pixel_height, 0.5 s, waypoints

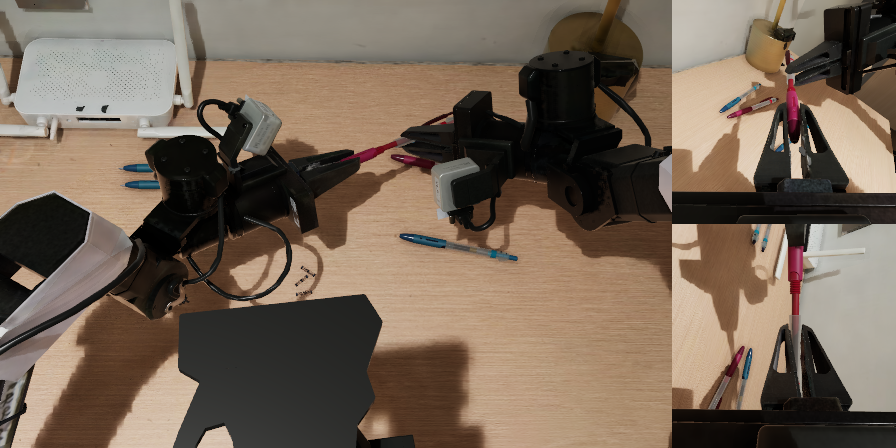R 101 691 442, -80 46 38, -19 -80 56, 8. L 29 686 412, 88 8 47, 46 -40 -79, 10. Camera 851, 2 90 44, 100 -3 0

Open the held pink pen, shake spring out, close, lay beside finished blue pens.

R413141161508495497492 L346162165499500500490
